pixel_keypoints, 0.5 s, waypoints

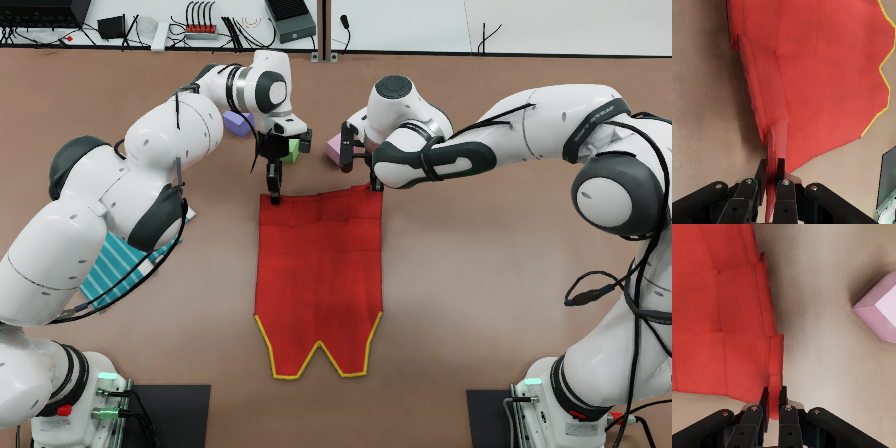R 97 -100 1228, -4 45 89, 5 -89 45, 12. L -154 -64 1234, -2 92 39, 1 39 -92, 13. Camera 1145, 2 -44 -90

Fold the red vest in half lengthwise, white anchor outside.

R537416508533458510533448506 L437392502438463505440459495
